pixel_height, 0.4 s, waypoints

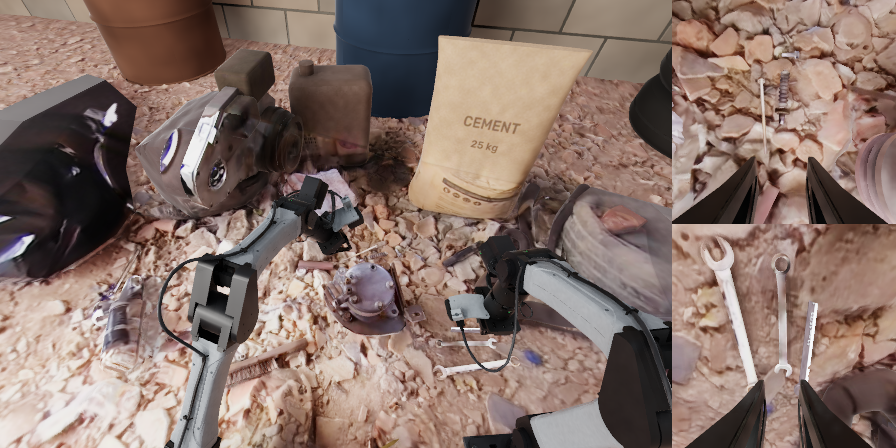R 319 739 309, -2 100 -2, -2 2 100, 25. L 7 721 539, 56 79 23, 39 -1 -92, 35. Camera 850, -2 77 64, 100 2 0

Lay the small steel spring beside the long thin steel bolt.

done
